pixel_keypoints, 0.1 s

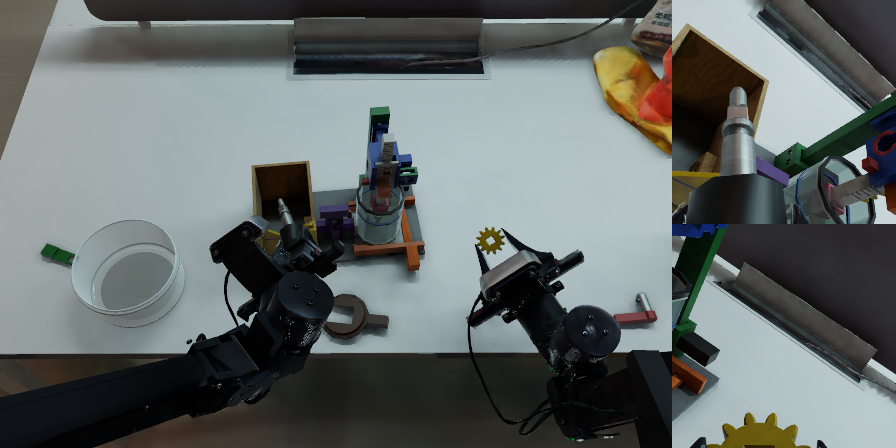R 220 30 834, -41 -77 49, 81 -55 -19, 39. L -54 23 775, 3 -63 77, 74 -51 -44, 33. Camera 852, 0 -51 -86

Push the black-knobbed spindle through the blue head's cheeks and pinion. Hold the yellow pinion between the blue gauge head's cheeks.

R709627508648527494660514501 L468633497485517497475528481
